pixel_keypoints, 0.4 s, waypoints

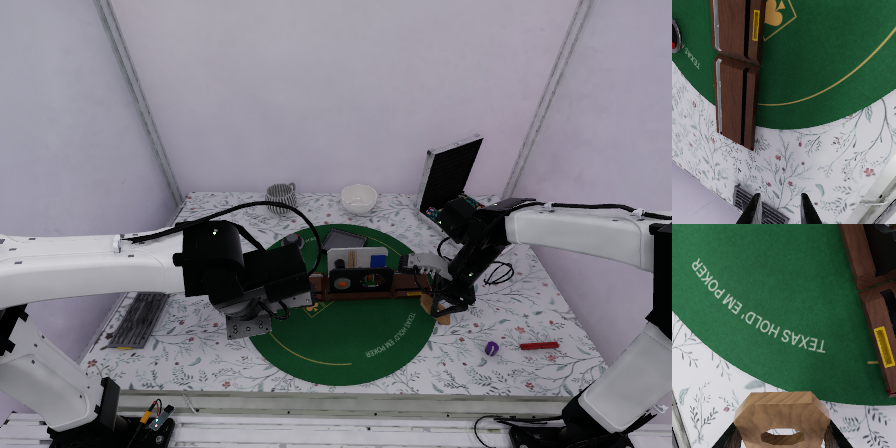R 213 171 673, -33 76 56, 26 -50 83, 48. L -149 157 578, -8 38 92, 20 91 -36, 23. Camera 655, 0 -76 -65

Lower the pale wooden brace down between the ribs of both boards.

R605552493567625474572604468 L424633473432649491433617482
